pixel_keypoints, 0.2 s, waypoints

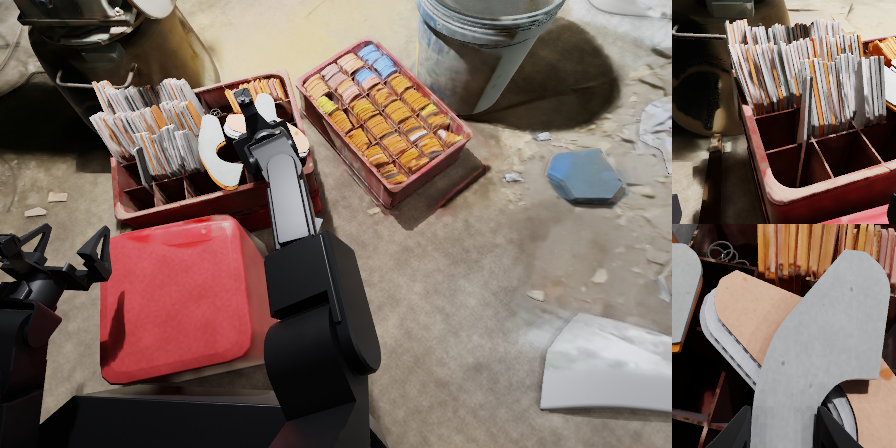R -153 -171 741, -31 -37 87, 89 -44 13, 31. L -435 13 611, 6 -79 61, 100 4 -5, 99. Camera 931, -3 -32 -95

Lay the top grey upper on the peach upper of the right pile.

R442388505422378505442365504
